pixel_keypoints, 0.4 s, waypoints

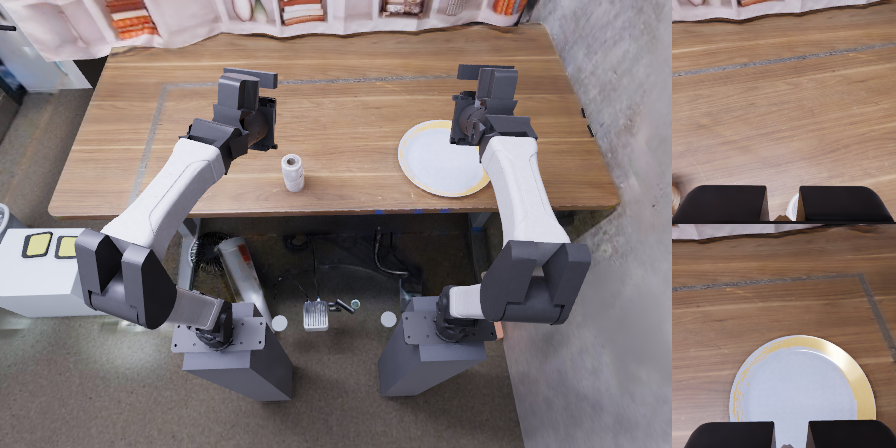R 264 -193 839, 3 -39 92, 100 4 -2, 0. L -146 -185 836, 16 -41 90, 98 16 -10, 0. Camera 852, 0 -48 -88

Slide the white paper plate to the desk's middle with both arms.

R646392606630371590639373589 L488394605510380586503375588
